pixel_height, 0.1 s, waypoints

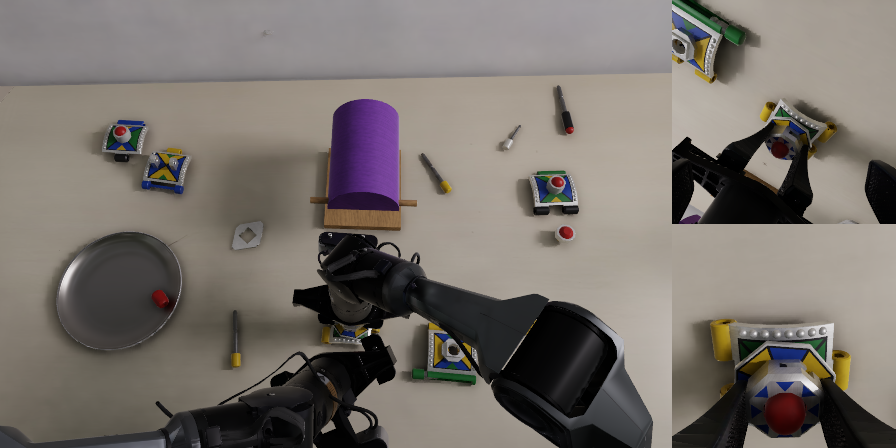R 2 828 235, 0 100 1, 99 0 -12, 40. L -9 728 141, 25 87 42, -88 38 -28, 98. Camera 872, -2 90 43, 100 3 0

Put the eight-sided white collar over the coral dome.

R352318042499501499520 L344367144500500499501
